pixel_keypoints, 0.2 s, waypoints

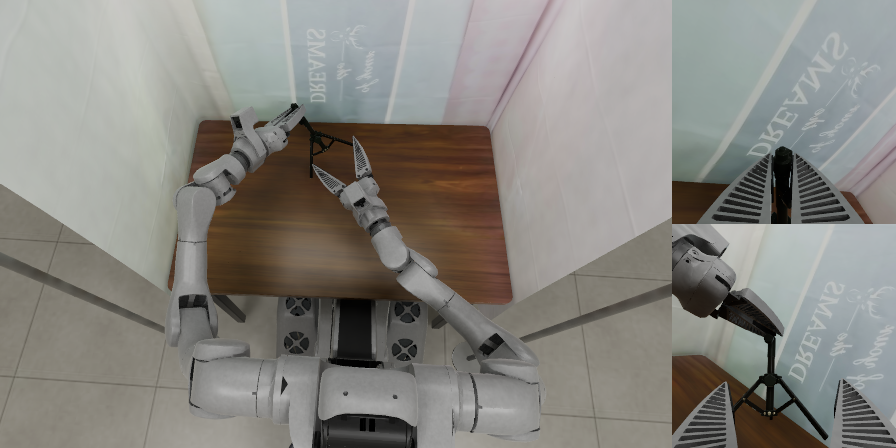R -2 -189 1203, -44 -80 40, 82 -54 -18, 119. L -104 -309 1207, 53 -64 56, 77 8 -63, 21. Camera 1224, 0 -38 -93

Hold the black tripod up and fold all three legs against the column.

R520447500480417499519375501 L440366491470331494466332484
